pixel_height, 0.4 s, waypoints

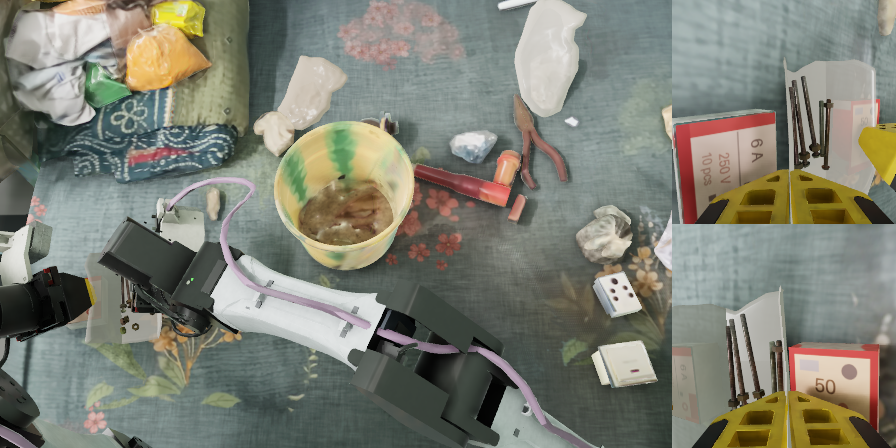R -270 837 259, -48 83 28, 88 47 9, 0. L -362 822 240, 48 79 37, 82 -56 12, 0. Camera 875, -5 93 38, 100 5 0

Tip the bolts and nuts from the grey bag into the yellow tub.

R159283048500499502499 L082291061502500502499
